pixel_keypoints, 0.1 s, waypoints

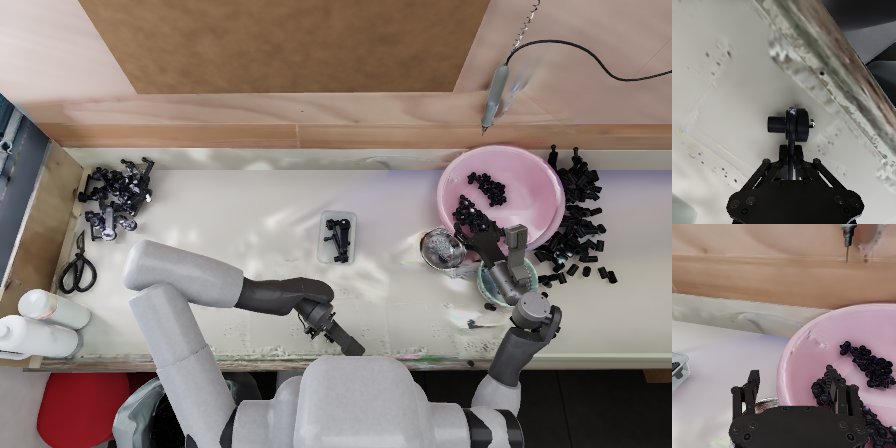R 346 -2 1019, -28 -75 60, 96 -25 15, 72. L -35 279 1077, 7 41 91, -68 69 -26, 6. Camera 1126, 2 -39 -92

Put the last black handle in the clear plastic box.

R658555500617507499651491501 L482636465485653470489646468
